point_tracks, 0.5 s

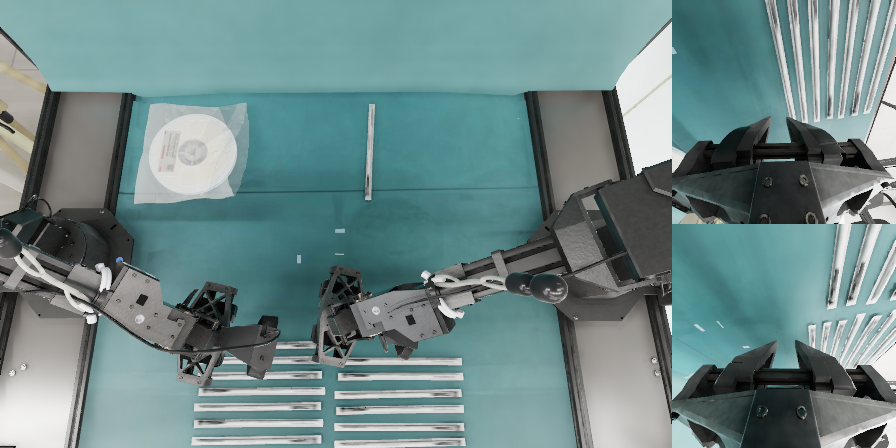R -23 161 737, -31 22 93, -19 94 -28, 26. L -197 186 730, 2 28 96, -21 94 -27, 25. Camera 796, -1 -29 -96
0: (345.3, 314.8, 0.626)
1: (325.4, 302.8, 0.744)
2: (320.1, 329.2, 0.730)
10: (199.2, 328.4, 0.615)
11: (218.5, 344.7, 0.724)
12: (225.9, 318.5, 0.736)

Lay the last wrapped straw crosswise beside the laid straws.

0: (363.4, 273.8, 0.634)
1: (347.0, 266.4, 0.754)
2: (337.2, 290.6, 0.742)
10: (211.3, 313.2, 0.612)
11: (224.6, 331.6, 0.721)
12: (236.4, 306.2, 0.733)
